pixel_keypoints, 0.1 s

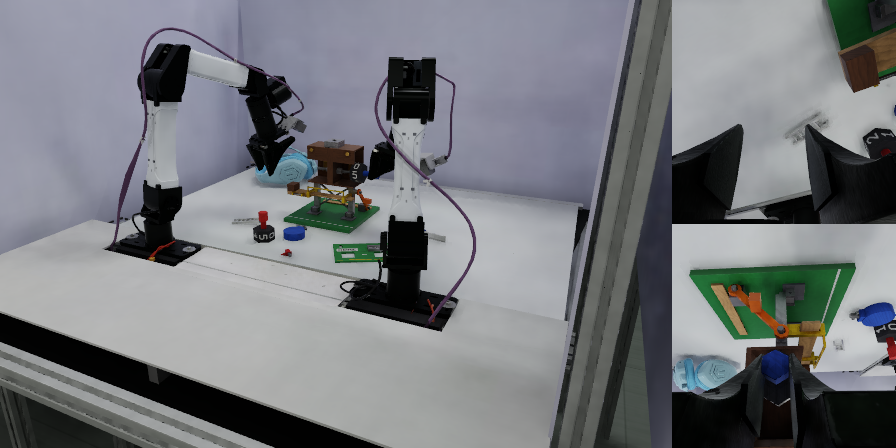R 102 -125 1388, -22 87 44, -46 31 -83, 20. L -190 -155 1486, 23 80 55, 63 31 -71, 52. Camera 513, 0 -93 -36

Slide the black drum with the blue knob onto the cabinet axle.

R550363501540426496536430506 L418359500440421498424411502
